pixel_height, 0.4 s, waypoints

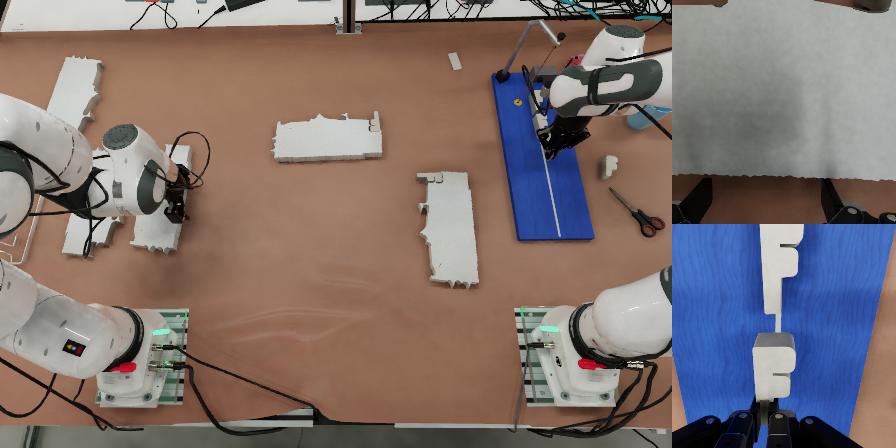R 557 981 536, 1 97 -24, 100 0 2, 10. L -436 1031 421, 0 100 0, 2 0 100, 88. Camera 1047, -2 94 33, 100 2 0

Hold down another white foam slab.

R546158037499500500491 L195192076500510501500
